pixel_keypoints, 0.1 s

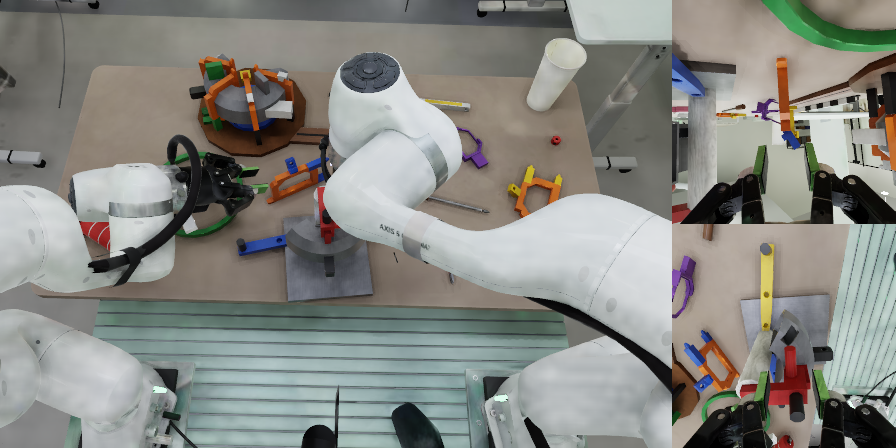R 28 -27 915, -3 44 90, 9 90 -43, 40. L -158 -88 1069, 76 -13 63, -46 -80 38, 40. Camera 1036, 1 -44 -90

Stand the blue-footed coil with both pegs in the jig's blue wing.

R520422500515452501518502499 L372441507419414507433453505
